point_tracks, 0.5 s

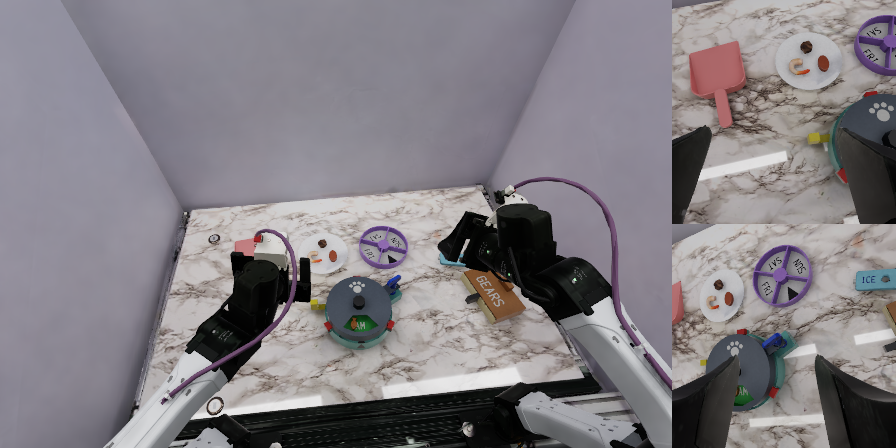R 261 47 697, -16 -31 94, 94 23 24, 62. L -125 108 726, 7 -48 88, 100 8 -4, 104. Camera 882, -2 -65 -76
0: (492.1, 271.0, 0.584)
1: (441.3, 241.9, 0.687)
2: (474.2, 250.2, 0.707)
10: (266.2, 310.5, 0.621)
11: (307.6, 274.6, 0.724)
12: (252.5, 270.0, 0.728)

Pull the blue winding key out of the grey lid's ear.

0: (433.7, 235.0, 0.664)
1: (407.3, 243.9, 0.781)
2: (424.3, 257.3, 0.773)
